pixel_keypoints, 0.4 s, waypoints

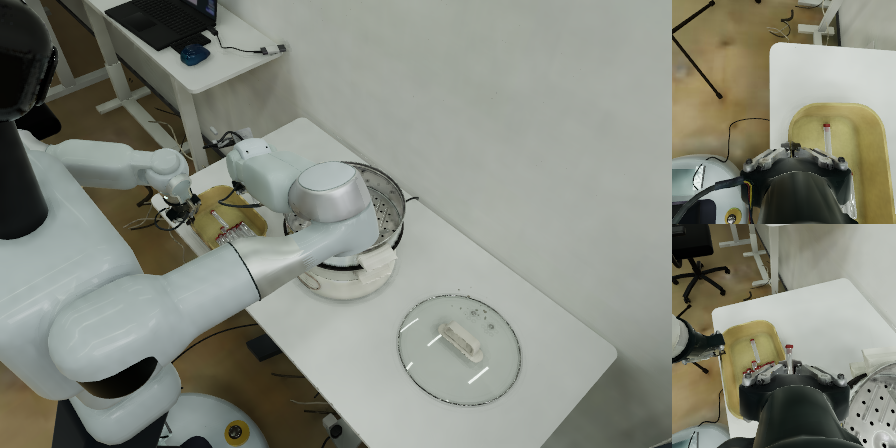R -214 -88 1338, -18 10 98, 94 -27 20, 10. L -399 1 1458, -6 41 91, 75 -59 31, 4. Camera 1153, 0 -65 -76

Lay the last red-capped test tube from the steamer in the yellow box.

R412479569407494562412487562 L347472500359498499354503501
